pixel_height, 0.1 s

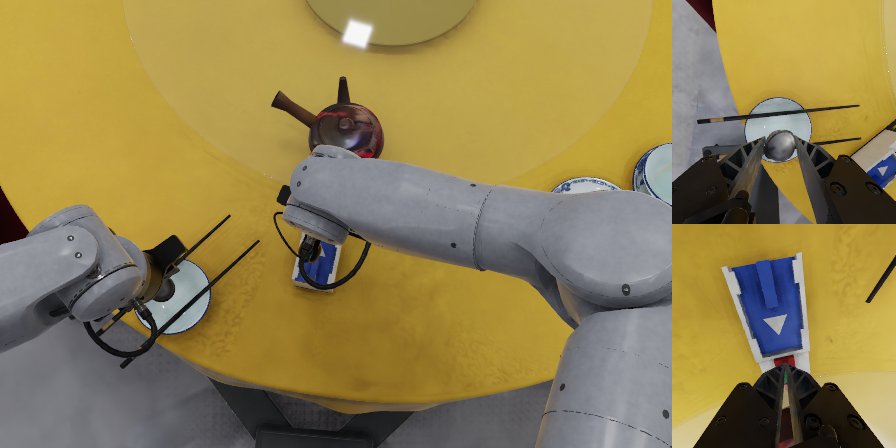R -16 880 299, -4 97 22, -92 -13 38, 0. L -247 834 183, -1 99 12, 76 -7 64, 34. Camera 940, 0 95 31, 100 0 0

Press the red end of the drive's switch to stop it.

R326221065500500500500 L159287106500500500488
